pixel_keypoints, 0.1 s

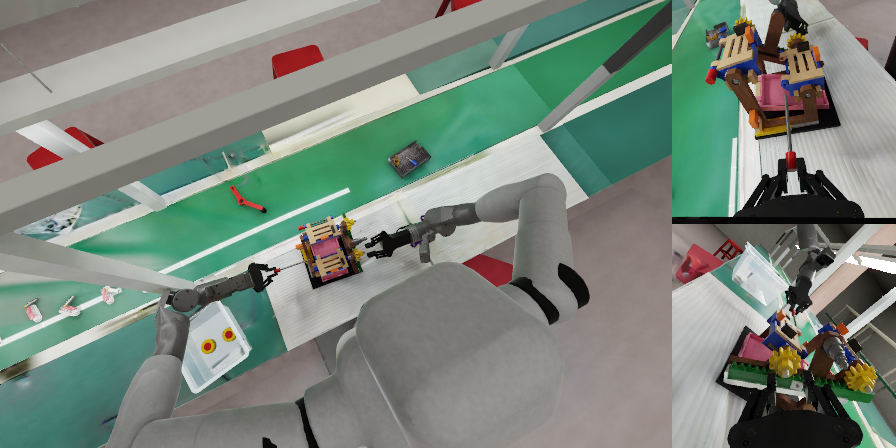R 108 84 943, -94 33 -10, -24 -83 -50, 29. L -193 149 914, 80 -20 56, 32 94 -11, 11. Camera 1014, 0 -29 -96

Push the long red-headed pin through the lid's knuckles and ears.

R564525505530550501528536507 L400589500440575501438567499
